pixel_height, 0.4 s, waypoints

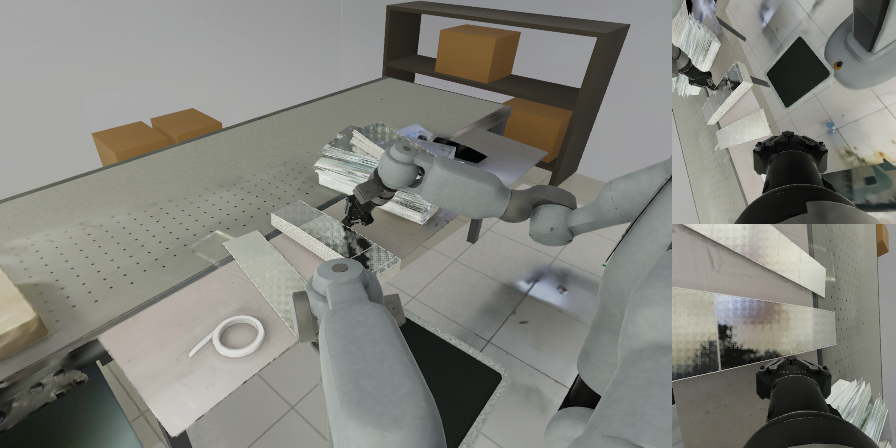R 18 670 951, -44 82 35, -53 -56 64, 0. L -15 606 483, -8 87 50, 21 50 -84, 0. Camera 688, 0 57 82, 100 0 0

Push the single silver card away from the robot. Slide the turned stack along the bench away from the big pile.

R347223035501500501500 L327349082
